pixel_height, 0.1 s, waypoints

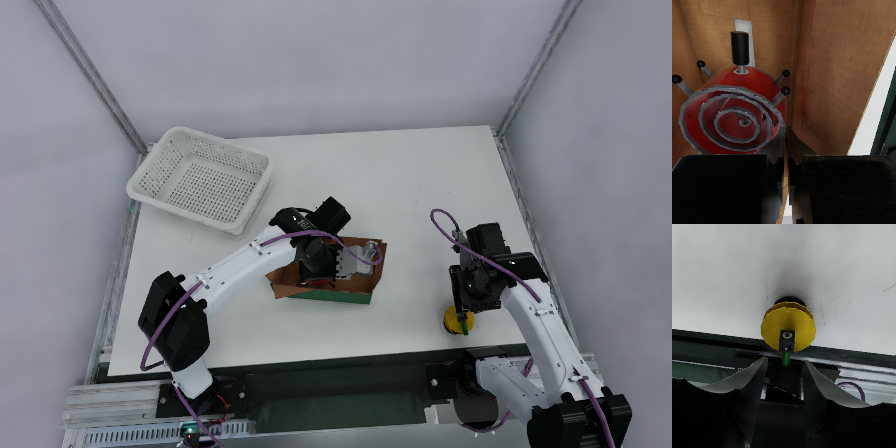R 298 850 245, -2 99 17, 99 0 12, 39. L -41 842 316, 30 95 -3, -4 -1 -100, 5. Camera 959, 0 88 48, 100 0 0

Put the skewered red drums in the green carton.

R467308109500500499499 L320275083502500498495
